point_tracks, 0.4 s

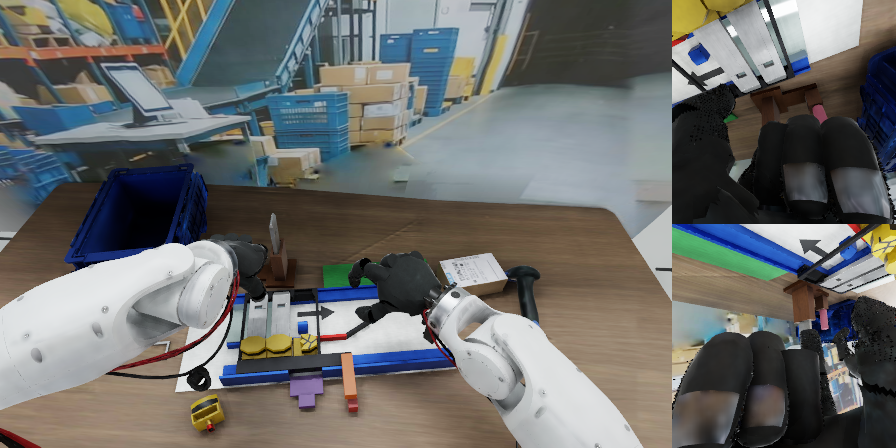R 41 126 633, -74 45 50, 18 85 -50, 35, tips -19 -118 192, -14 -170 192, -19 -128 102, 4 -122 105, 16 -120 95. L -152 108 665, 26 67 69, -28 -63 72, 46, tips -26 106 196, -27 168 200, -21 118 118, -1 113 120, 10 115 110. Camera 684, -1 -70 -71
0: (419.3, 270.2, 0.573)
1: (356.5, 282.3, 0.646)
2: (363.3, 312.6, 0.619)
3: (-0.019, -0.118, 0.192)
4: (-0.014, -0.170, 0.192)
5: (-0.019, -0.128, 0.102)
6: (0.004, -0.122, 0.105)
7: (0.016, -0.120, 0.095)
10: (220.1, 241.2, 0.582)
11: (250.1, 270.6, 0.688)
12: (254.2, 297.8, 0.641)
13: (-0.026, 0.106, 0.196)
14: (-0.027, 0.168, 0.200)
15: (-0.021, 0.118, 0.118)
16: (-0.001, 0.113, 0.120)
17: (0.010, 0.115, 0.110)

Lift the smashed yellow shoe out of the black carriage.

0: (419.3, 270.2, 0.573)
1: (356.4, 281.7, 0.647)
2: (363.4, 313.2, 0.618)
3: (-0.018, -0.118, 0.192)
4: (-0.014, -0.169, 0.192)
10: (274.8, 280.7, 0.581)
11: (295.4, 311.3, 0.680)
12: (295.2, 341.4, 0.629)
